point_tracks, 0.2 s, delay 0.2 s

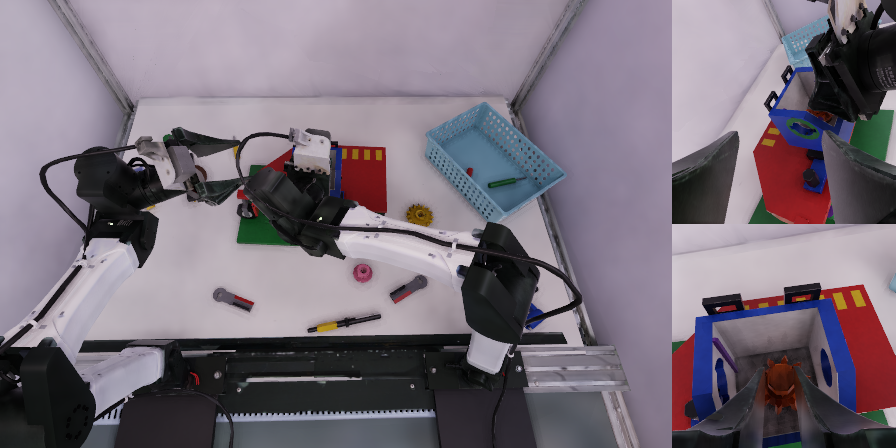R -36 -103 747, 16 -73 66, 99 16 -7, 20. L -167 -109 651, 92 -37 12, 38 92 -4, 59. Camera 837, 1 -47 -88
0: (304.6, 215.6, 0.668)
1: (307.9, 170.6, 0.749)
2: (327.8, 173.6, 0.746)
10: (171.6, 185.8, 0.637)
11: (247.6, 181.9, 0.649)
12: (230.7, 139.8, 0.653)

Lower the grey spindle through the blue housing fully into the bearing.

0: (304.3, 222.6, 0.691)
1: (311.7, 181.5, 0.776)
2: (321.3, 182.3, 0.774)
10: (171.7, 185.8, 0.637)
11: (247.7, 182.0, 0.649)
12: (230.7, 139.7, 0.653)
